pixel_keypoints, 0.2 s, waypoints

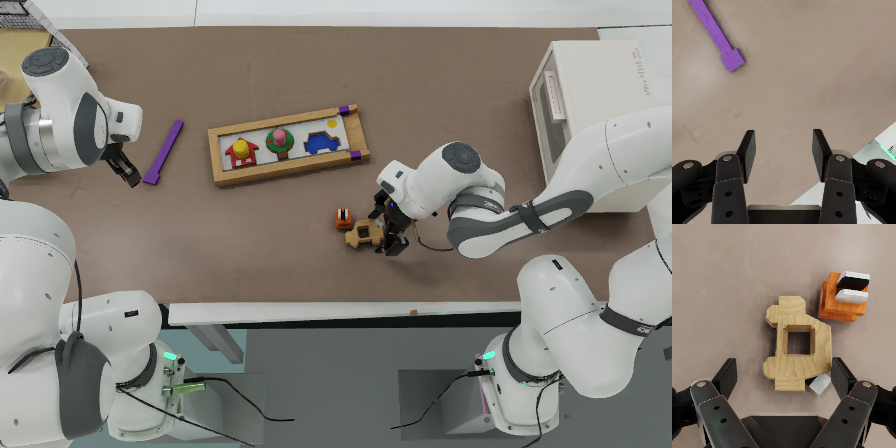R 90 24 1276, -40 42 81, -15 -90 40, 83. L -428 -101 1139, 0 41 91, 70 65 -30, 49. Camera 1200, 0 -42 -91

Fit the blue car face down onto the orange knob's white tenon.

R562477503541543505533476504 L269378500
